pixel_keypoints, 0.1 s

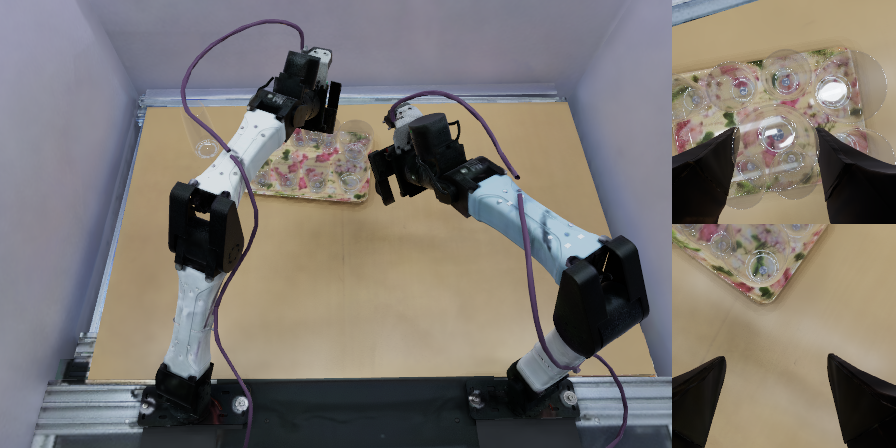R 119 -91 962, -37 -25 89, 87 -44 24, 82. L -46 -229 1054, 21 -31 93, 96 23 -14, 62. Camera 972, -1 -49 -87

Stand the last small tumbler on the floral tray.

R592447502536447500581413502 L460347491493340492460331491
